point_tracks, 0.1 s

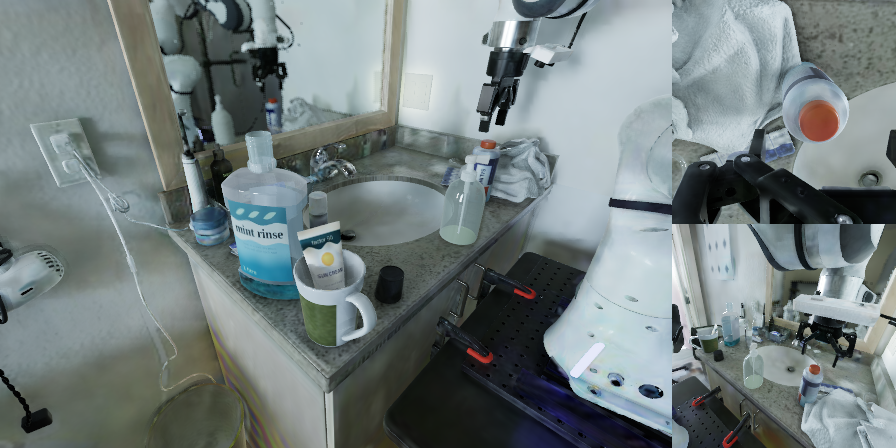R 369 -226 775, 1 87 50, -71 36 -60, 88. Camera 379, -1 -87 -50
0: (504.2, 73.3, 0.715)
1: (501.0, 124.9, 0.808)
2: (481.7, 133.1, 0.743)

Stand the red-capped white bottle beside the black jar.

0: (503.4, 77.1, 0.718)
1: (500.4, 128.1, 0.810)
2: (481.1, 136.6, 0.745)
